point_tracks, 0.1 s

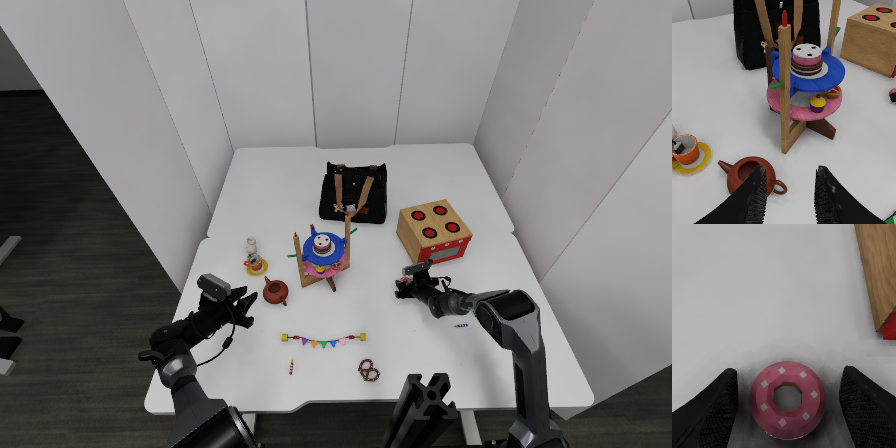R 235 189 1110, -25 -13 96, 94 -25 22, 58. L -214 171 814, 47 -27 84, 86 37 -36, 27. Camera 961, -2 -68 -73
0: (425.1, 292.6, 0.995)
1: (396.2, 284.3, 1.101)
2: (417.1, 277.6, 1.118)
10: (209.3, 319.3, 0.713)
11: (255.5, 298.5, 0.806)
12: (240.9, 290.0, 0.823)

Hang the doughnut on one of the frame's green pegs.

0: (425.1, 292.6, 0.995)
1: (399.8, 283.1, 1.104)
2: (413.6, 278.7, 1.115)
10: (209.3, 319.3, 0.713)
11: (255.5, 298.5, 0.806)
12: (240.8, 290.0, 0.822)
